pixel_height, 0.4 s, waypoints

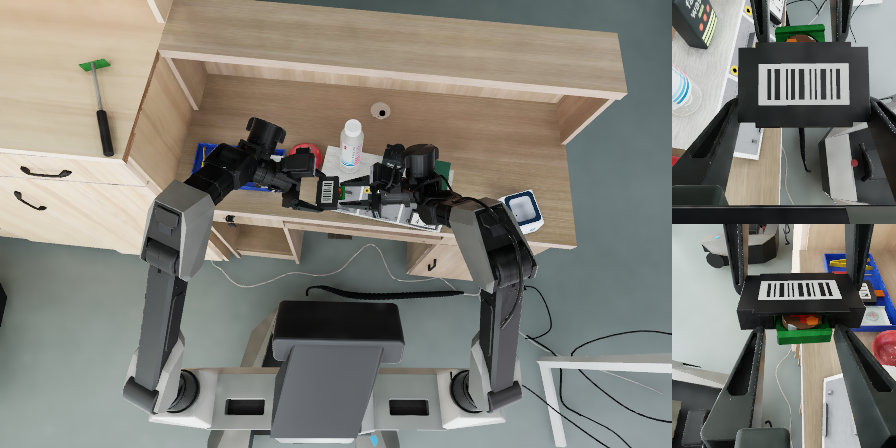R 31 774 342, -97 24 6, 6 -1 100, 42. L -25 774 346, 83 56 -6, -7 0 -100, 76. Camera 1018, 1 94 33, 100 -1 0

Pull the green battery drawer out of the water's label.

R345194244499501499458 L319192244499500500459
